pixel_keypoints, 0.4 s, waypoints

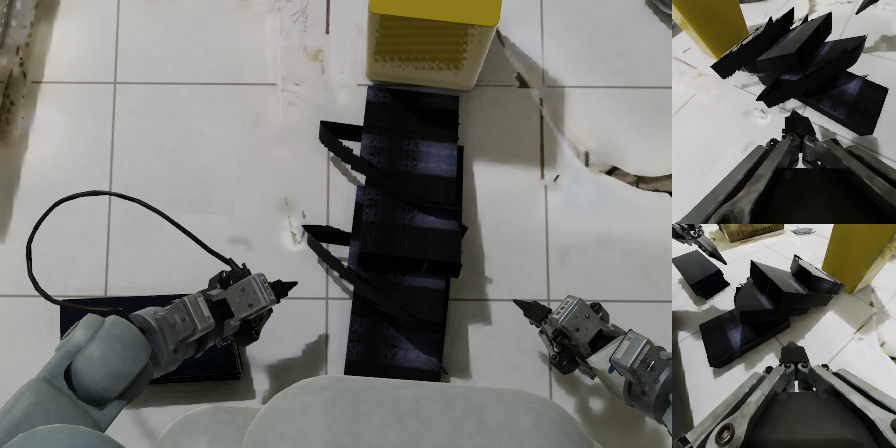R 230 100 1323, -57 -34 75, 62 -78 11, 0. L -55 77 1328, 64 -23 73, 46 88 -12, 0. Camera 1434, 0 -16 -99

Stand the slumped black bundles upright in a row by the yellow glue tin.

R730679515654640514661621514 L404628514475615513470593513
